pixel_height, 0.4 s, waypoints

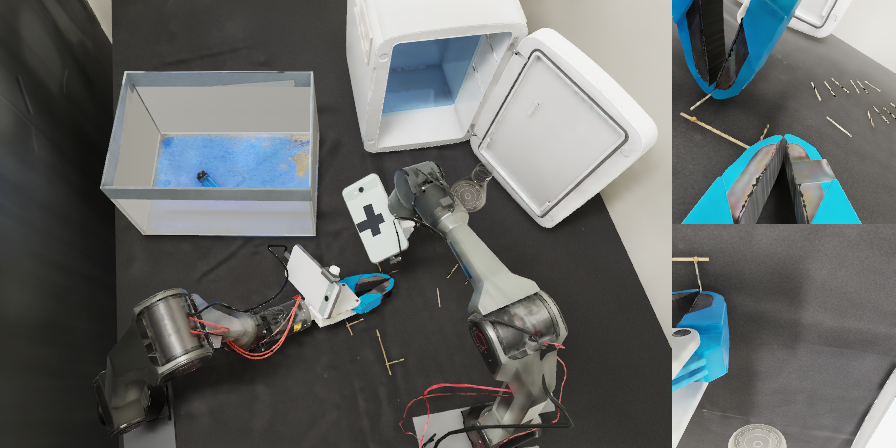R 127 950 324, -10 99 6, -33 -9 94, 1. L 119 949 234, 83 38 42, 55 -40 -73, 0. Camera 968, 1 93 36, 100 -1 0

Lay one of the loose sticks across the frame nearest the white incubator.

R389244014499498500499 L388283019
